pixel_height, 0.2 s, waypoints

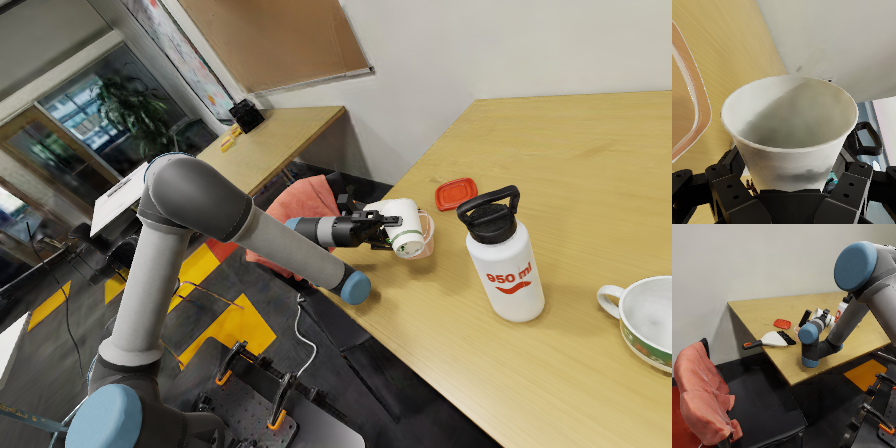R -106 476 524, 92 16 -35, 8 -97 -23, 74. Camera 628, -32 56 76, 87 50 0

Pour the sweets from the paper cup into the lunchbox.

R402229153477496509499
